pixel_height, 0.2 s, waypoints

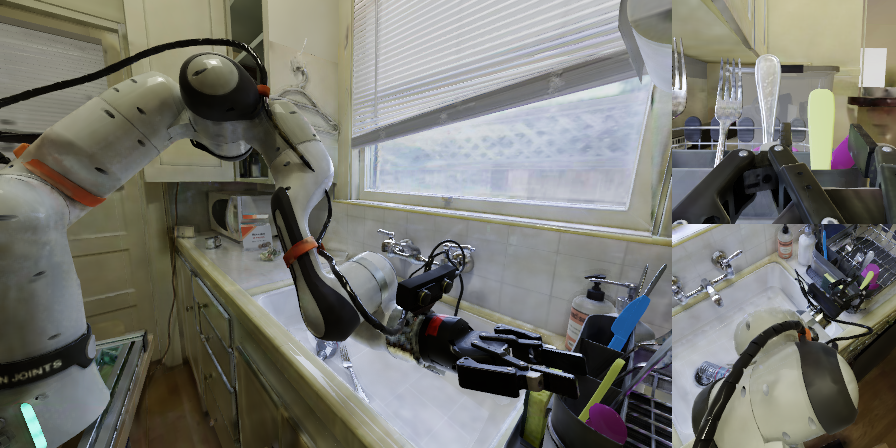R 250 209 251, 63 -24 -73, -76 -1 -65, 42. Camera 566, 0 18 98, 100 0 0

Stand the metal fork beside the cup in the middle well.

R517360343522498510499
